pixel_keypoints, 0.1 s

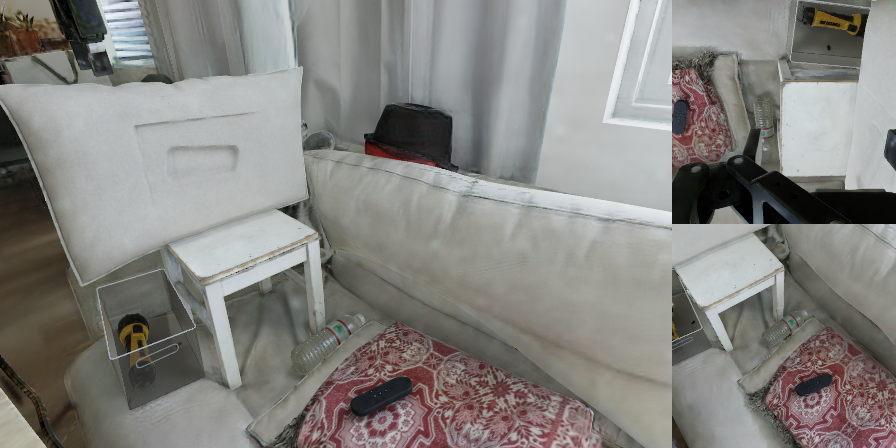R -319 -201 529, 8 86 50, -63 -35 69, 88. Camera 692, -7 -89 -45

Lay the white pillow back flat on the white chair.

R197114533240248521229246518
